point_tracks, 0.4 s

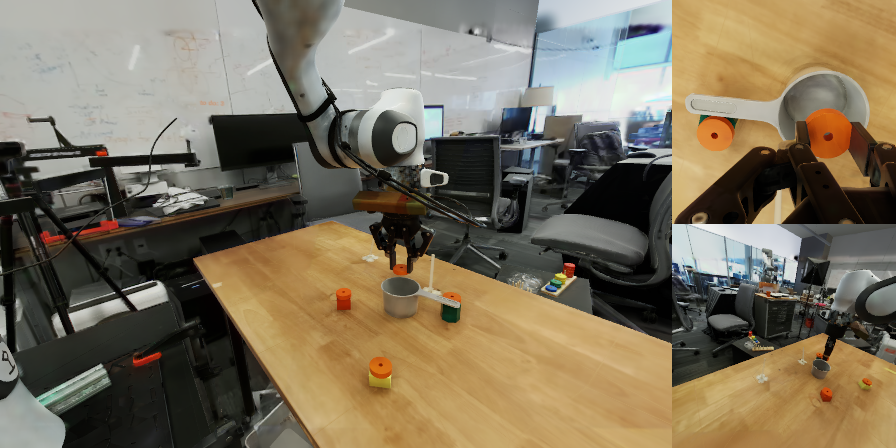R 142 89 631, 7 95 30, -84 -10 53, 36. Camera 403, -6 -95 -31
0: (401.1, 211.9, 0.595)
1: (414.0, 267.5, 0.616)
2: (389.3, 263.0, 0.646)

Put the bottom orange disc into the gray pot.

0: (401.1, 212.7, 0.598)
1: (404.9, 266.5, 0.630)
2: (396.1, 264.7, 0.640)
